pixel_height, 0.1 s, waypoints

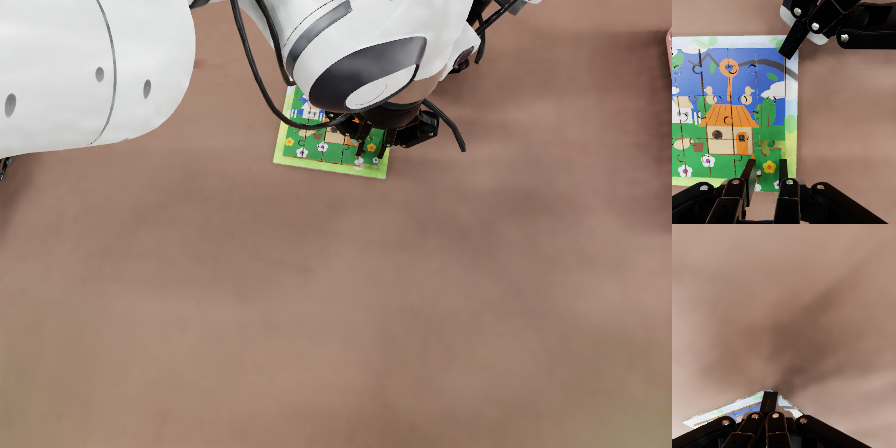R 93 848 502, -45 83 -34, 70 10 -71, 0. L 55 836 397, -9 100 -2, 98 9 -16, 23. Camera 866, 1 94 33, 100 -1 0

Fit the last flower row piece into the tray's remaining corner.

R398078018500500499501 L372145030501498501490
